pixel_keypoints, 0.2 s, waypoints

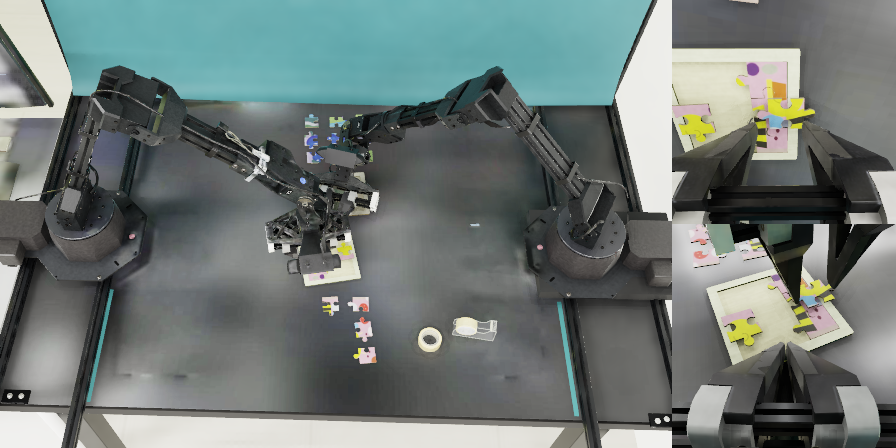R -12 14 1483, -24 96 -16, -97 -22 13, 0. L -52 56 1441, -2 55 84, -98 13 -11, 34. Camera 1254, 0 -56 -83

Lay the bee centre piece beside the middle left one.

R510426504501514506491511506 L470488501456544501486538501
